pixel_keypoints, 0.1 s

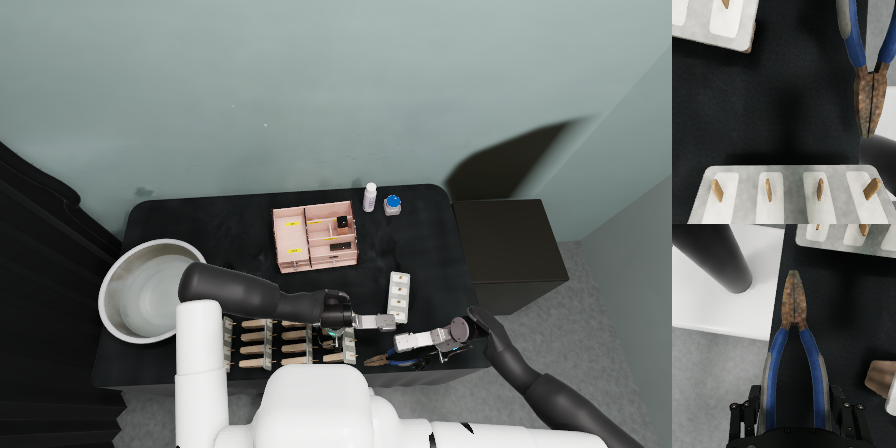R 220 380 1072, -42 50 76, -17 -86 47, 65. L 4 340 1107, 2 47 88, 5 88 -47, 62. Camera 1227, 0 -47 -88

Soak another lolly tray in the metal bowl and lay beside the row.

R599677500577711502570673498 L500656510501678517500658500
